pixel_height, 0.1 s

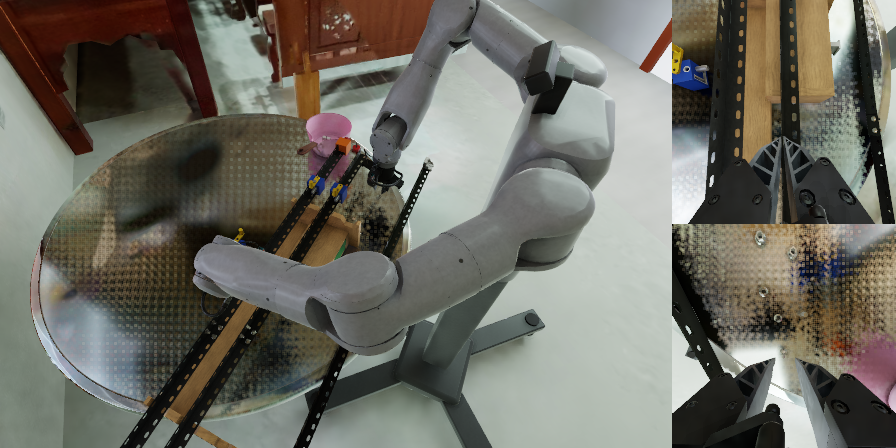R 138 899 855, -4 99 14, -78 -12 61, 23. L -173 833 437, 13 95 28, 90 0 -43, 2. Camera 940, 0 78 62, 100 0 0

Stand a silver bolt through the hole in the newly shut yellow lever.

R379193029500499500501 L266296107500500500498
